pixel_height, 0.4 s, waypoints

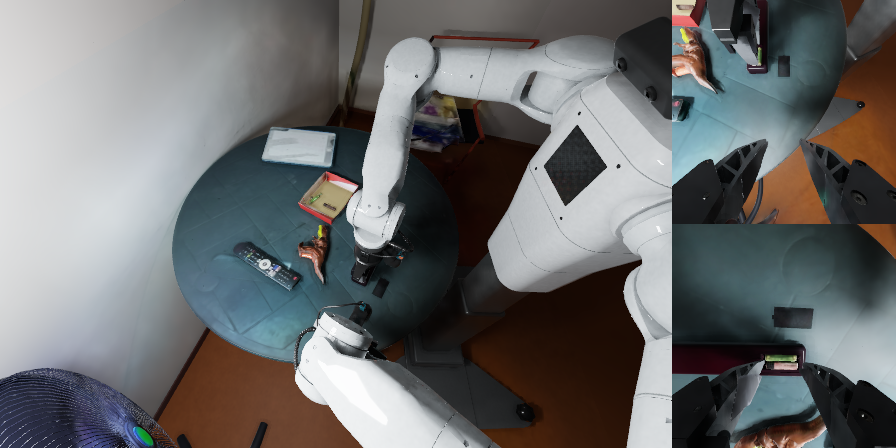R 75 712 345, 0 100 0, -48 0 -88, 50. L 40 669 158, 18 93 33, 87 0 -49, 40. Camera 753, 0 82 57, 100 0 0

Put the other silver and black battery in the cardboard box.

R361264055499500500503 L354336085500500500499
